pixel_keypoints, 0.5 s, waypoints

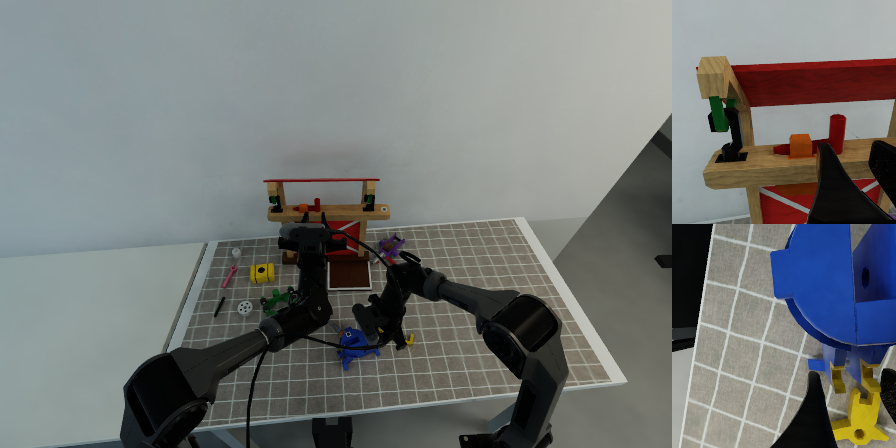R 102 281 857, -23 74 63, -41 -66 63, 37. L -48 -13 777, 2 -75 66, 100 1 -1, 29. Camera 889, 0 -67 -75

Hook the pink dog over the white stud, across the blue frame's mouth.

R557622490546678495536652489 L475557500490492500468491500
